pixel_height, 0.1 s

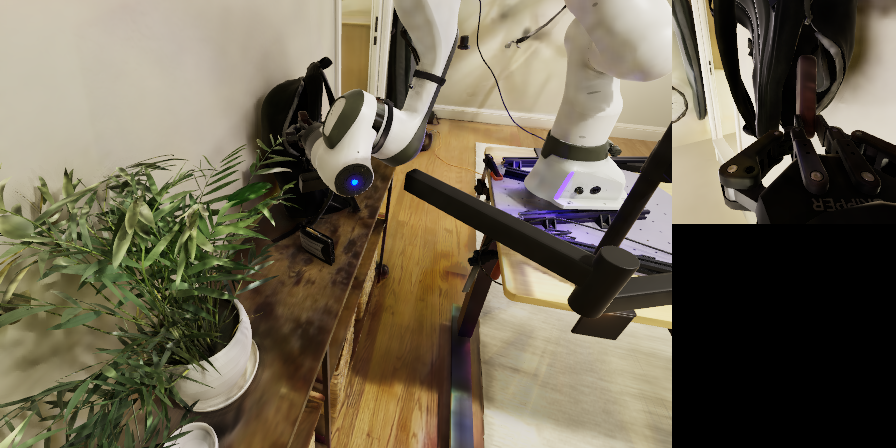R -77 329 824, -32 8 94, -95 0 -32, 21. Camera 656, 0 62 79, 100 0 0

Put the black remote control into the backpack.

R300129303495500499479
